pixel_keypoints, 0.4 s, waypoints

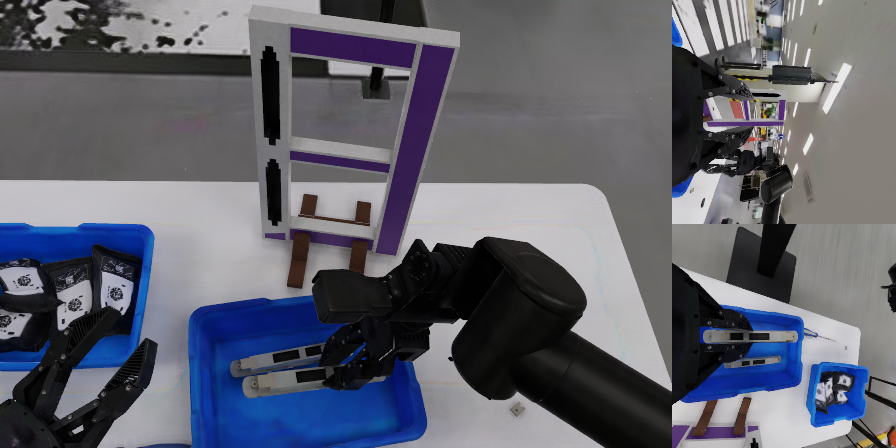R -3 189 783, -51 56 65, -22 -82 53, 20. L -210 109 618, 61 -76 24, 79 54 -30, 50. Camera 918, 6 -56 -83

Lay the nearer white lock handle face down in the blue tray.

R523705578493768591490747577 L208810498319694499268630500
